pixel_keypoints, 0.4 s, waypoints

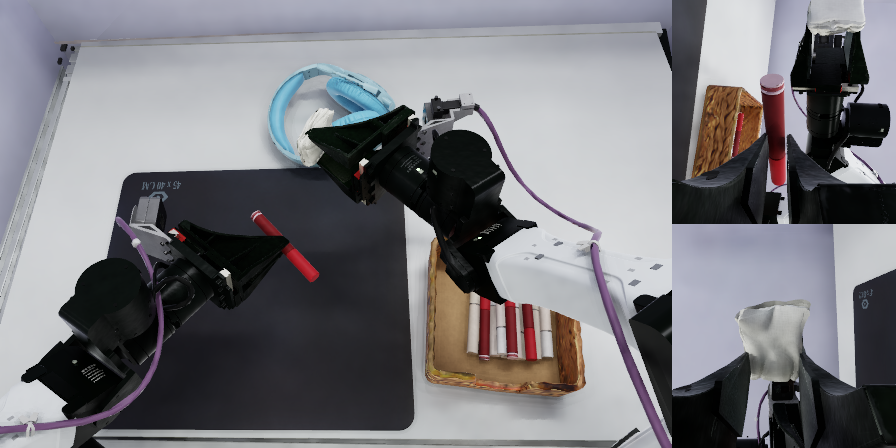R -17 -98 632, -69 -60 41, 8 49 87, 37. L -74 23 612, 62 -63 47, 9 -54 -84, 13. Camera 737, -4 -44 -89

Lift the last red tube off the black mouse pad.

R528508472446421493449435443 L355630469430502454433515439
